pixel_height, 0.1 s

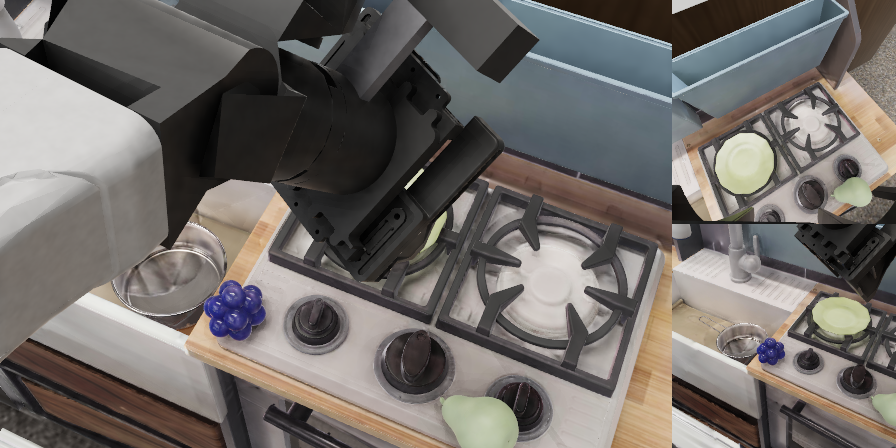R 26 446 294, 54 74 39, 56 3 -83, 55. Camera 606, 0 84 54, 100 0 0

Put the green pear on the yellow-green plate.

R403282130497528504501
